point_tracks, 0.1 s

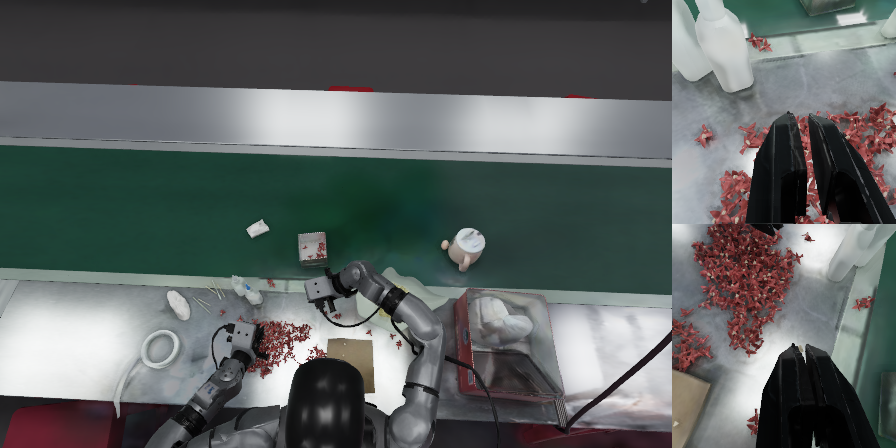R -64 197 917, -69 46 55, -31 -88 35, 3. L -201 276 930, 23 -44 87, 97 20 -16, 8. Camera 1030, 0 -49 -87
0: (343.7, 282.2, 0.850)
1: (312.7, 303.5, 0.913)
2: (310.2, 295.1, 0.921)
10: (238.8, 363.3, 0.826)
11: (265.1, 329.3, 0.928)
12: (255.3, 326.7, 0.932)

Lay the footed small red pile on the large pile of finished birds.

0: (343.7, 282.2, 0.850)
1: (312.4, 303.0, 0.913)
2: (310.2, 295.6, 0.920)
10: (267.5, 353.8, 0.825)
11: (289.2, 327.9, 0.937)
12: (279.3, 325.4, 0.941)
